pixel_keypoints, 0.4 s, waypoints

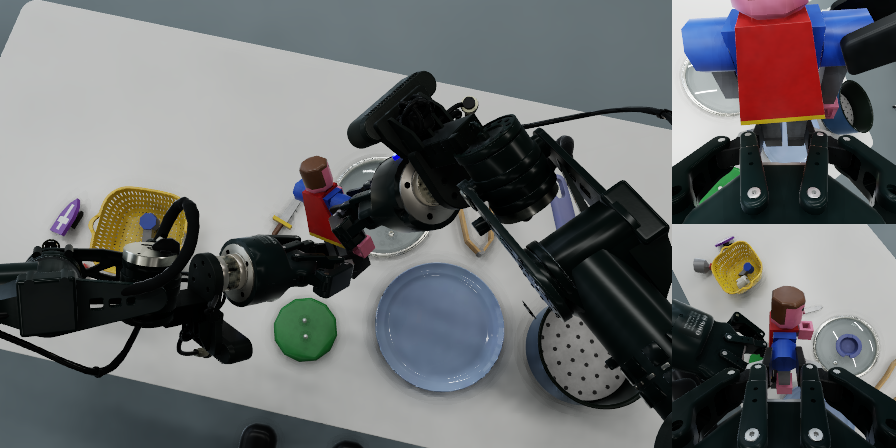R 14 -21 719, -43 7 90, 68 -63 38, 26. L 8 40 803, 72 -8 69, 67 33 -66, 43. Camera 992, 0 -28 -96

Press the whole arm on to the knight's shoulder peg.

R558481491507489508516466489 L431566500512553518501544482
